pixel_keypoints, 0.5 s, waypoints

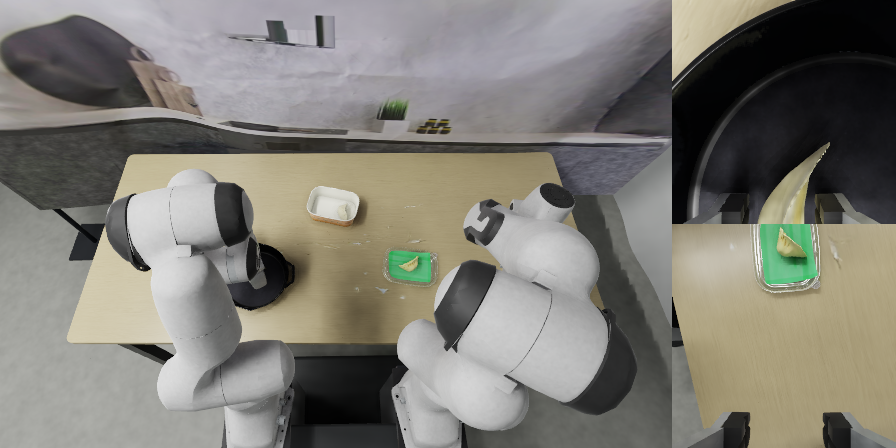R 443 80 1023, 1 49 87, 24 -85 47, 42. L -264 130 1220, 1 50 87, 47 76 -44, 37. Camera 1142, -1 -49 -87

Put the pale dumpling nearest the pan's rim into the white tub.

R686514500667563498668528502 L407537499418570502413555495
